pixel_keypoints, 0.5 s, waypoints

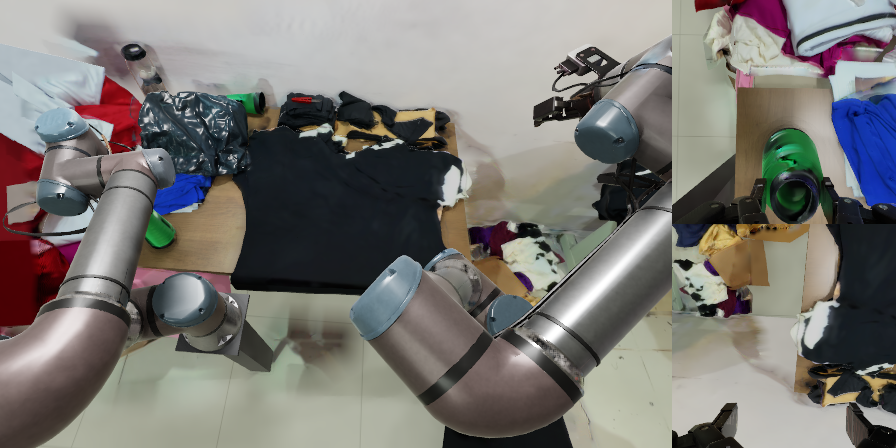R 460 -212 730, 2 0 100, -100 -6 2, 87. L -513 -34 914, -2 48 88, 7 -87 48, 47. Camera 961, 2 -48 -88

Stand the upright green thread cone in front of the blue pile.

R761318500748350500693346500 L282443509308476497304489518
